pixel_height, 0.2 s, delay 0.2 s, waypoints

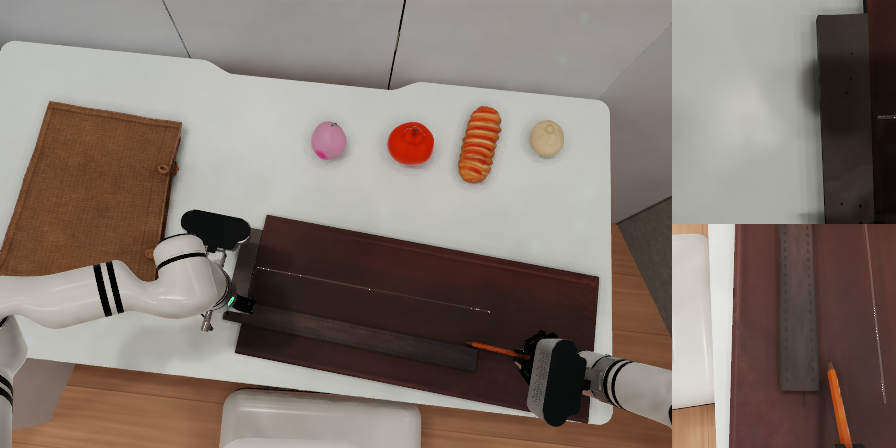R 289 881 10, -24 96 17, 20 -12 97, 7. L -177 949 93, -1 100 -3, 98 0 -20, 32. Camera 971, 0 97 24, 100 0 0

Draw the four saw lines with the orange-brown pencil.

R521353090500500500493 L233302022498501501468
